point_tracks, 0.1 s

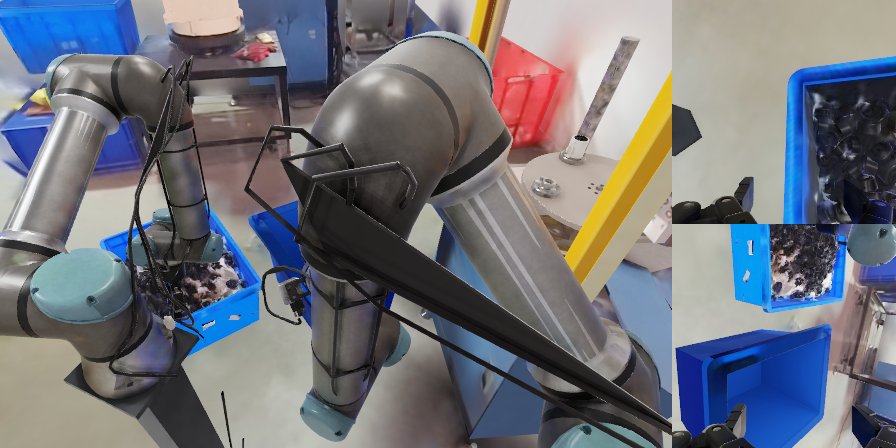R -56 100 883, -21 -1 98, -35 -93 -8, 87. L -494 261 1167, -10 92 39, -55 -37 75, 74. Camera 1236, 0 -75 -66
0: (320.5, 274.0, 0.766)
1: (320.0, 288.0, 0.888)
2: (303.5, 245.6, 0.879)
10: (172.0, 275.4, 1.120)
11: (171.3, 301.2, 1.202)
12: (178.5, 317.8, 1.132)

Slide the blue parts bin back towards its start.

0: (320.7, 274.1, 0.766)
1: (320.1, 288.1, 0.888)
2: (303.5, 245.5, 0.879)
10: (172.5, 280.1, 1.129)
11: (172.6, 306.3, 1.207)
12: (178.7, 320.6, 1.147)
